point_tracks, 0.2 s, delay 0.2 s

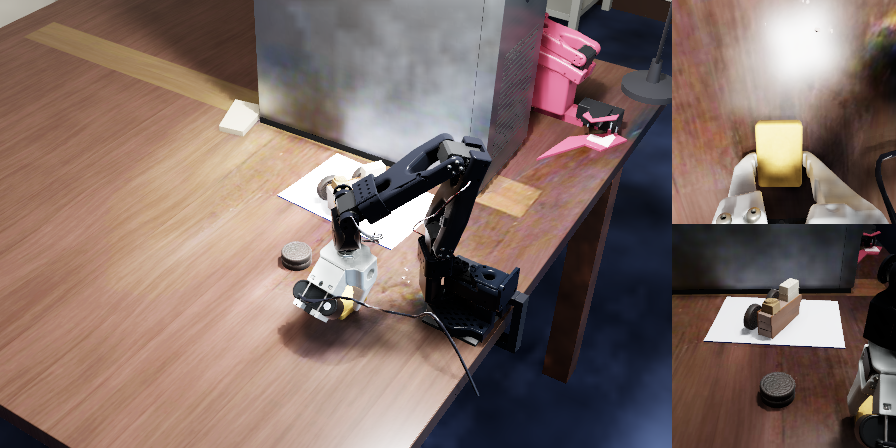R 13 96 1207, 4 73 68, 75 42 -50, 33. Camera 833, 0 -79 -62
0: (342.7, 230.9, 1.125)
1: (330.9, 288.4, 1.220)
2: (362.1, 307.5, 1.193)

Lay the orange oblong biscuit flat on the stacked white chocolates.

0: (335.5, 192.9, 1.111)
1: (328.5, 255.4, 1.205)
2: (354.7, 272.4, 1.179)
